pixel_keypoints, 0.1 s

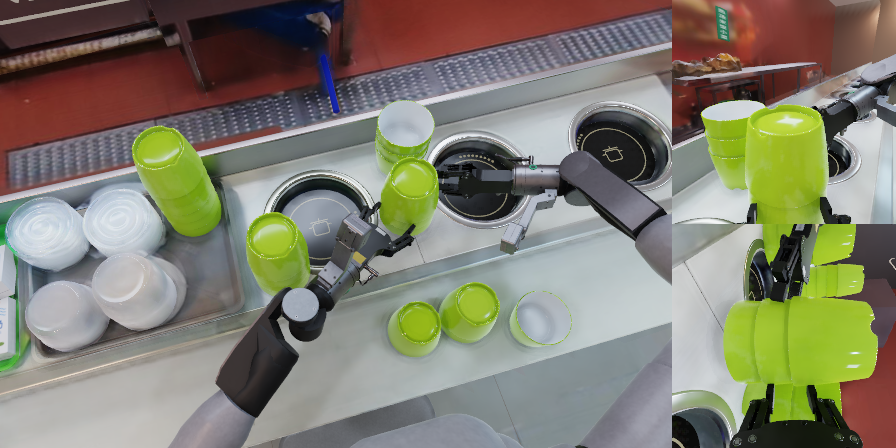R 194 -84 966, -96 -4 27, -21 -50 -84, 35. L 107 -9 950, 62 -60 50, 77 58 -27, 70. Camera 1047, 0 -41 -91

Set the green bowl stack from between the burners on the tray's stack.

R664433474597443471596421474 L517551471576510470537468470
